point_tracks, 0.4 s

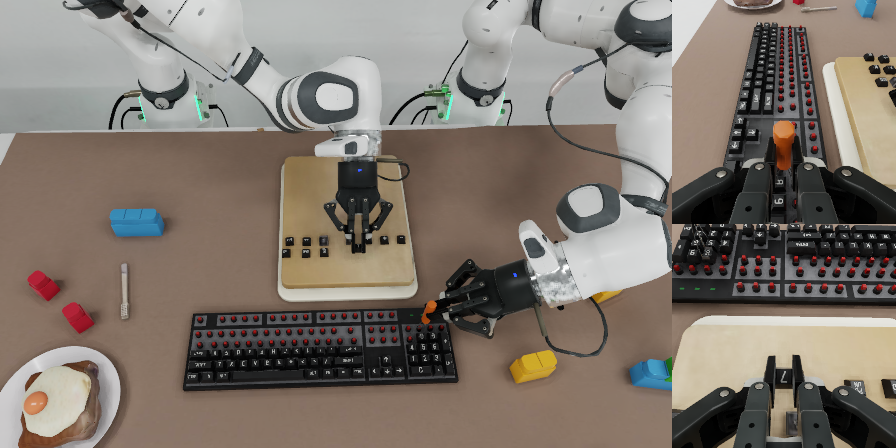R 43 43 973, 1 99 11, -100 2 -5, 16. L 161 142 833, -84 34 42, -4 -81 58, 14. Camera 876, 2 -59 -81
0: (357.8, 183.5, 0.961)
1: (367.7, 246.2, 0.974)
2: (348.9, 246.6, 0.972)
10: (506.3, 289.7, 0.783)
11: (432.9, 301.5, 0.843)
12: (436.0, 320.2, 0.823)

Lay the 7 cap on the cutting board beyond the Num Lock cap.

0: (349.6, 186.2, 0.970)
1: (358.3, 248.1, 0.985)
2: (342.3, 248.5, 0.984)
10: (507.8, 292.0, 0.779)
11: (434.5, 307.5, 0.835)
12: (436.4, 318.7, 0.823)
